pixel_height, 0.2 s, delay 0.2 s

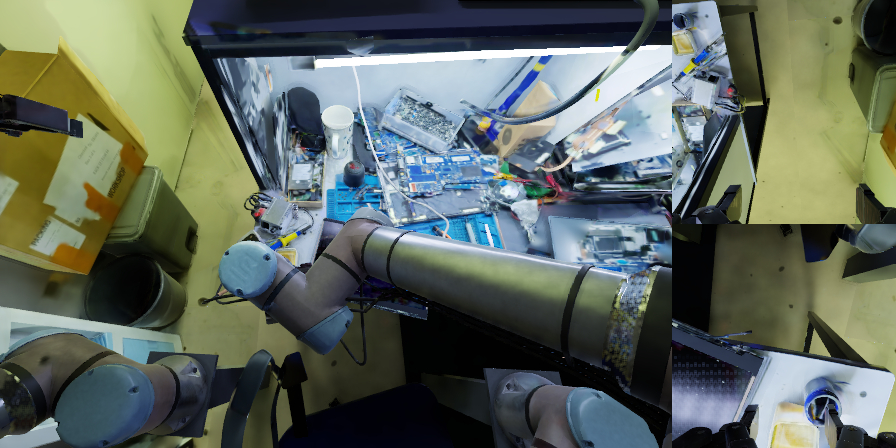R -132 675 183, -2 97 23, -99 2 -17, 55. L -421 315 304, 4 87 49, -100 1 7, 88. Camera 748, -2 90 43, 100 2 0

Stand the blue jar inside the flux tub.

R273274062503517502503
